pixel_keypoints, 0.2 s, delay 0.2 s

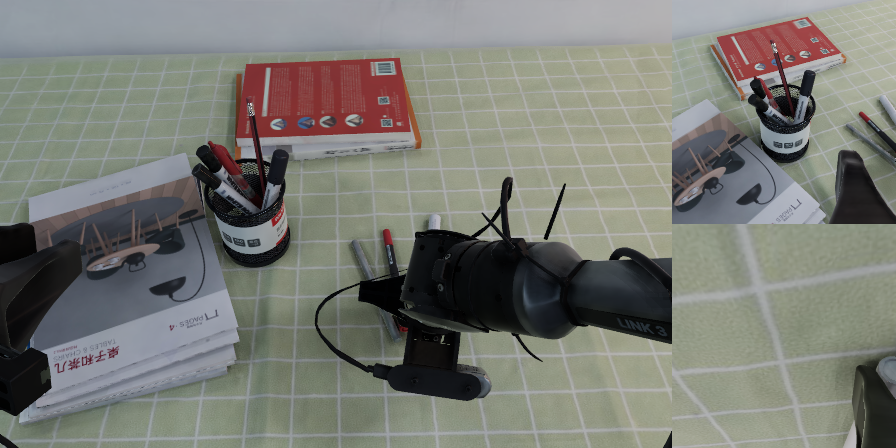R 101 92 616, 10 22 97, -99 -11 13, 14. L -166 17 314, 38 -40 84, 91 30 -27, 26. Camera 558, -3 -62 -78

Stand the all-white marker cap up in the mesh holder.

R602588463606610471579605470 L072753500239567498170525502
